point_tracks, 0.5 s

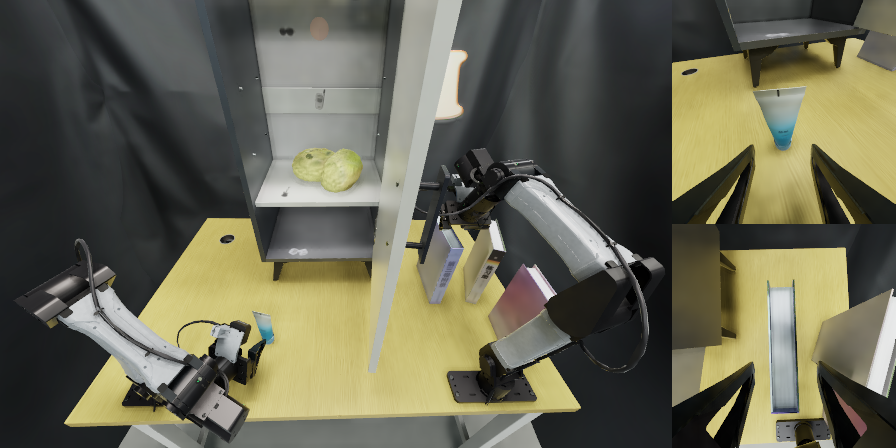R 330 6 711, 1 40 91, 100 1 -1, 67. L -213 293 641, 30 -22 93, 94 22 -26, 59. Camera 723, 0 -79 -61
0: (475.1, 206.1, 0.601)
1: (438.2, 226.1, 0.712)
2: (469.6, 226.3, 0.711)
10: (216.1, 377.2, 0.530)
11: (265.0, 345.5, 0.631)
12: (238.2, 334.9, 0.651)

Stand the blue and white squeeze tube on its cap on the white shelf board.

0: (468.1, 210.2, 0.624)
1: (432.3, 227.0, 0.736)
2: (462.4, 227.0, 0.737)
10: (230.8, 366.6, 0.556)
11: (276.9, 339.0, 0.654)
12: (251.7, 328.6, 0.678)
